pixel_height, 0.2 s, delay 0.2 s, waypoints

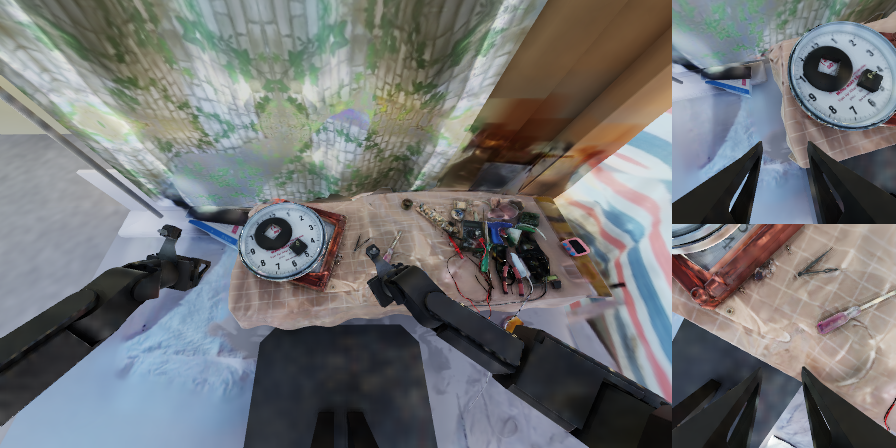R 127 597 159, -17 95 27, 84 -1 54, 43. L -353 530 192, 11 83 55, 98 -1 -18, 51. Base. Camera 700, 1 86 51, 100 -1 0

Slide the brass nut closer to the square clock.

R374288097498485499501 L198264169500500501501 B500500501
